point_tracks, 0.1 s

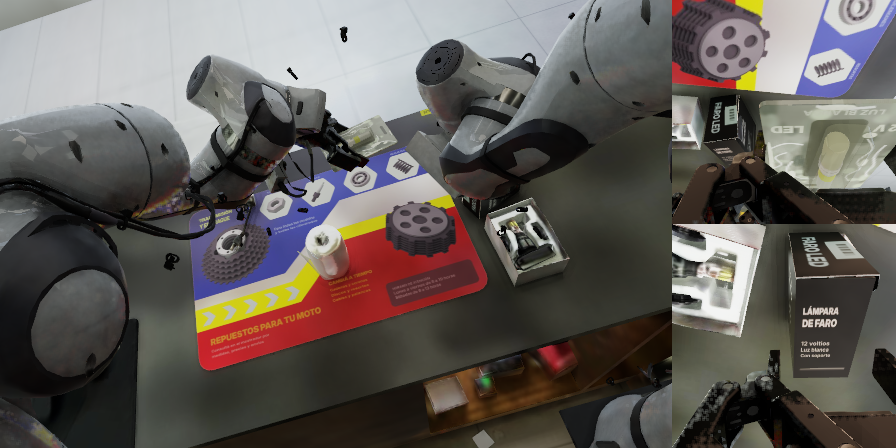R 301 -118 888, 49 27 83, -53 -66 53, 69. L 38 -147 896, 67 17 72, -39 -75 53, 82. Camera 876, -19 -50 -84
0: (479.6, 135.3, 0.788)
1: (511.3, 176.5, 0.864)
2: (477.7, 148.7, 0.911)
10: (311.5, 127.8, 0.809)
11: (345.0, 130.5, 0.923)
12: (367.0, 165.8, 0.869)

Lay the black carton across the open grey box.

0: (476.8, 143.9, 0.813)
1: (509.0, 184.4, 0.887)
2: (474.8, 155.6, 0.937)
10: (311.4, 127.8, 0.809)
11: (345.1, 130.6, 0.923)
12: (366.9, 165.7, 0.869)
